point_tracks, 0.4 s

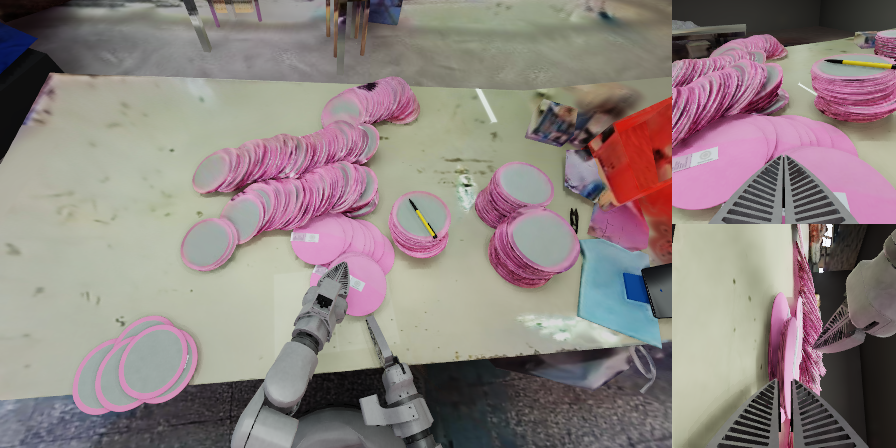R 92 258 697, -31 -74 59, -4 -61 -79, 12. L 20 116 722, 32 -49 81, 91 39 -13, 0. Base. Camera 777, 2 -45 -89
0: (391.2, 372.0, 0.626)
1: (370.9, 324.7, 0.710)
2: (371.7, 320.7, 0.685)
10: (328.0, 298.4, 0.625)
11: (346.8, 268.3, 0.721)
12: (340.1, 265.3, 0.723)
base: (0.000, 0.000, 0.000)

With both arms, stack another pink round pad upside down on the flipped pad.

0: (391.2, 372.0, 0.626)
1: (371.0, 324.7, 0.710)
2: (371.7, 320.7, 0.685)
10: (334.3, 296.1, 0.644)
11: (352.2, 267.2, 0.739)
12: (345.4, 264.3, 0.742)
